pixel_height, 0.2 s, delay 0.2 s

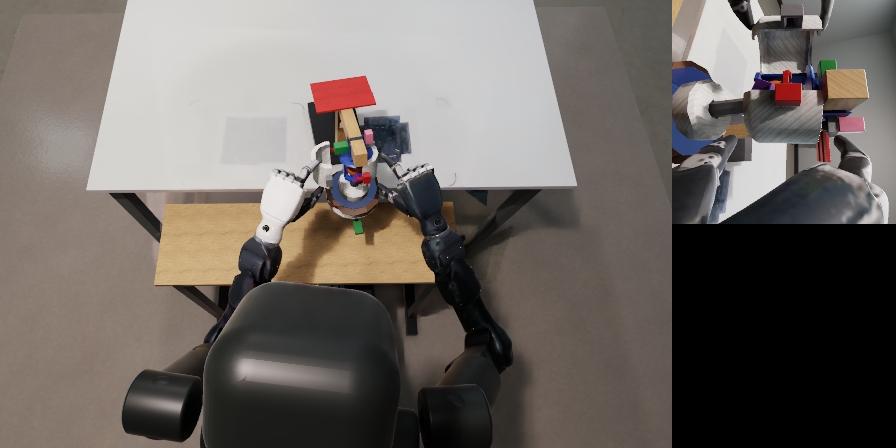R 100 822 448, -67 25 70, -4 -95 30, 78, tips -1 70 171, 7 159 175, -6 102 117, -26 105 118, -44 107 116. L -30 823 441, 66 20 72, -5 -95 31, 66, tips -6 64 181, -5 148 188, 9 98 122, 27 101 123, 45 104 119. Camera 1085, 0 93 37, 100 0 0

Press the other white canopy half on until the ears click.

R378170259500499500507t500500500i500500500r500500500l500500500 L319175262500500500454t500500500i500500500
